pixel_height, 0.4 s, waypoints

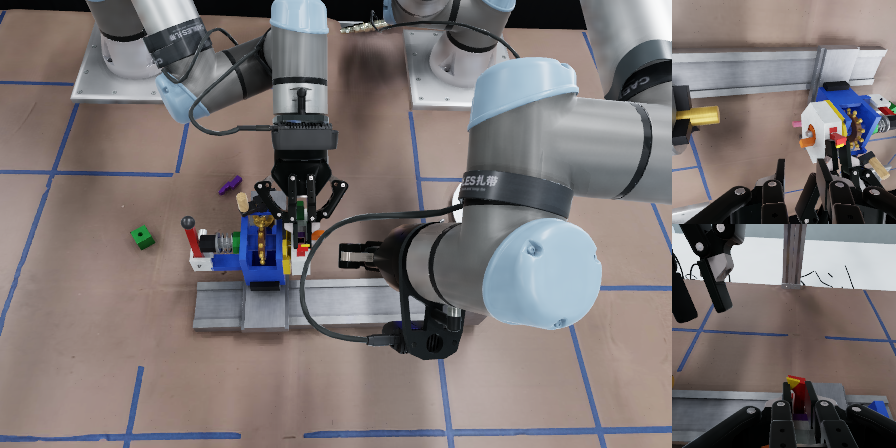R -16 608 317, 4 62 -78, -100 -3 -7, 16. L 67 551 268, -31 84 45, -95 -28 -14, 28. Camera 792, 5 87 49, 100 -5 0

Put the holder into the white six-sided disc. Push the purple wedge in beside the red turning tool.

R302228195500500500512 L369237251480513528499
